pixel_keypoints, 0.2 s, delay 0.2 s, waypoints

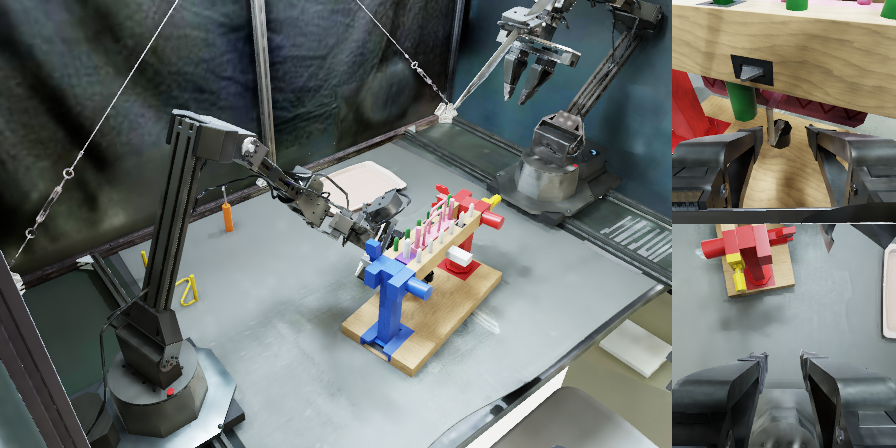R 334 -235 1059, -34 88 33, -63 -47 62, 22. L 155 89 1010, 87 49 -3, -34 56 -75, 35. Camera 755, 0 -80 -60

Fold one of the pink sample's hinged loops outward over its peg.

R702194463676295473665289457 L507488505562552503570522506
